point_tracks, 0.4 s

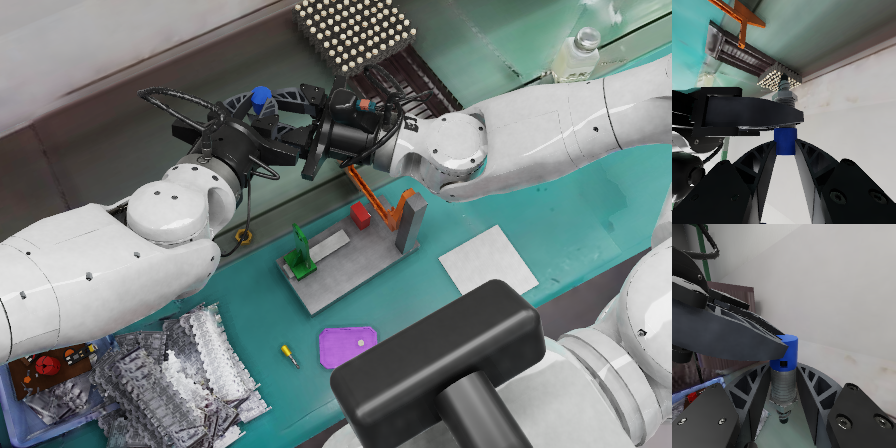R -94 -144 878, -96 -26 12, 29 -89 35, 24. L -95 -153 840, 26 -65 72, -96 -25 12, 25. Camera 1071, 0 -36 -93
0: (352.2, 136.2, 0.863)
1: (258.2, 127.9, 0.871)
2: (269.1, 99.9, 0.886)
10: (223.8, 156.8, 0.754)
11: (242.8, 97.2, 0.843)
12: (277.2, 105.3, 0.837)

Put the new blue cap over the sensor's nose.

0: (352.1, 135.8, 0.863)
1: (261.0, 119.8, 0.874)
2: (266.0, 107.0, 0.881)
10: (222.9, 157.5, 0.755)
11: (235.8, 96.6, 0.845)
12: (282.8, 107.5, 0.838)
